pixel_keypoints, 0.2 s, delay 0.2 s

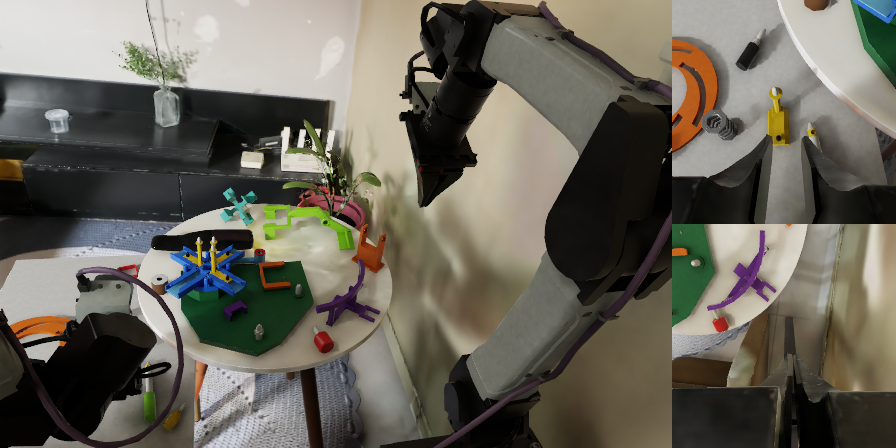R 125 -41 675, -19 52 83, 97 -4 24, 1. L -302 190 667, -17 -19 97, 98 2 18, 24. Camera 560, 11 -83 -55

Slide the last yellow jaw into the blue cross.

R620373500579457499595457500 L262781522302702516265706512
